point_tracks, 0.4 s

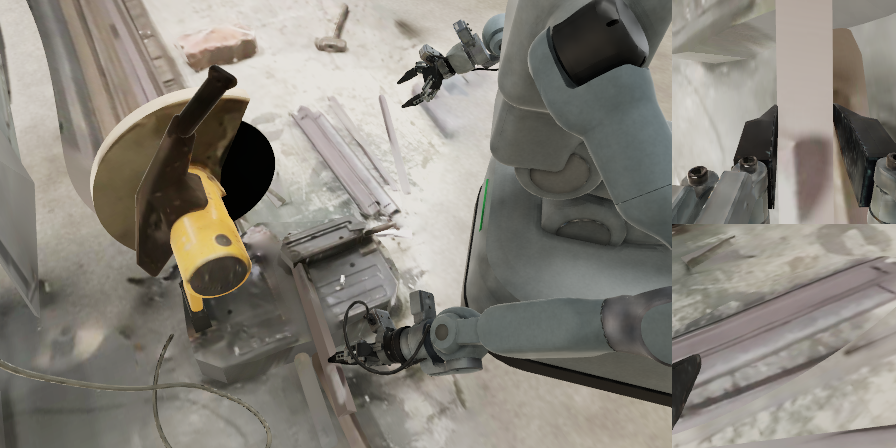R 170 -345 1451, -80 40 44, -3 -77 63, 101. L 3 273 1084, -69 31 65, 72 26 64, 29. Camera 1096, 0 -65 -76
0: (439.0, 71.8, 1.398)
1: (401.9, 109.7, 1.412)
2: (397.0, 81.6, 1.489)
10: (382.4, 351.1, 1.006)
11: (346.0, 361.6, 1.099)
12: (328.6, 359.3, 1.068)

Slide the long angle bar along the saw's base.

10: (390.9, 364.1, 0.991)
11: (347.7, 373.7, 1.074)
12: (340.6, 373.1, 1.061)
